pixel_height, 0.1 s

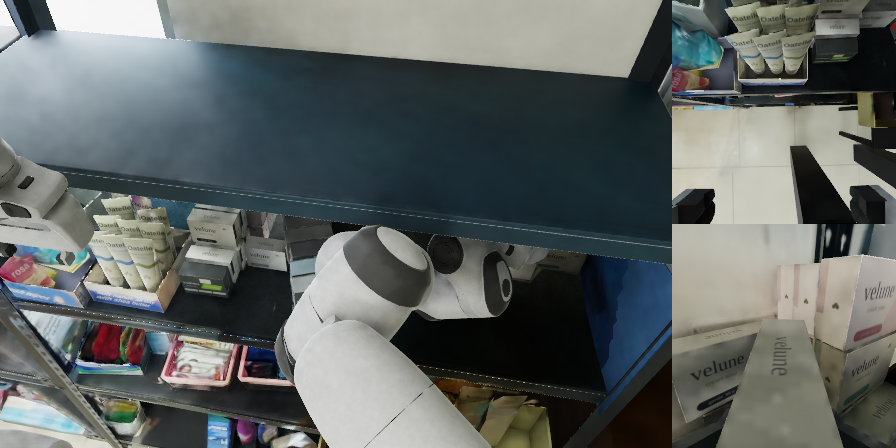R 367 725 727, 66 36 66, 70 0 -71, 28. L -423 526 459, 1 100 2, 98 -1 -18, 77. Camera 837, 0 71 70, 100 0 0

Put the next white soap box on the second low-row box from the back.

R512219101501499498527
